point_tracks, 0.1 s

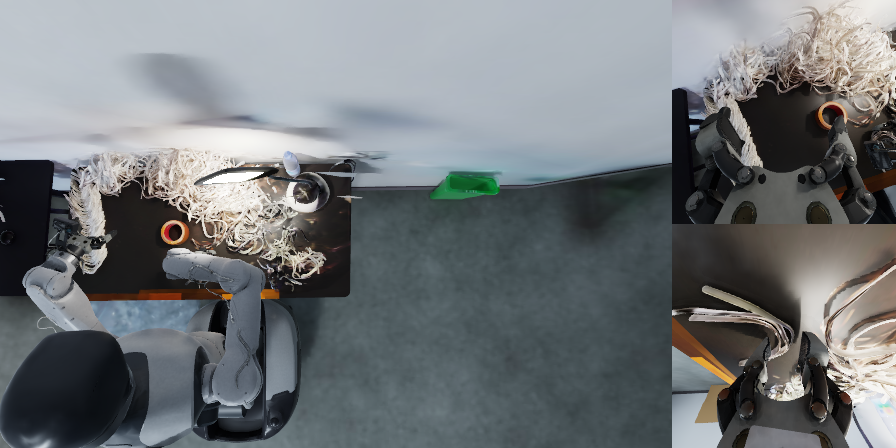R -530 149 1477, 9 4 99, -3 -100 4, 40. L -848 3 1255, 22 -73 65, 96 28 0, 121. Camera 1501, 0 -10 -99
0: (196.4, 261.3, 1.358)
1: (210.4, 266.6, 1.476)
2: (210.2, 252.3, 1.479)
10: (75.8, 250.9, 1.177)
11: (118.0, 230.3, 1.255)
12: (80.4, 219.2, 1.255)

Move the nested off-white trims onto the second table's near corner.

0: (195.4, 261.4, 1.347)
1: (209.6, 266.7, 1.466)
2: (209.4, 252.3, 1.468)
10: (77.9, 251.2, 1.179)
11: (119.8, 231.4, 1.259)
12: (83.7, 219.8, 1.258)
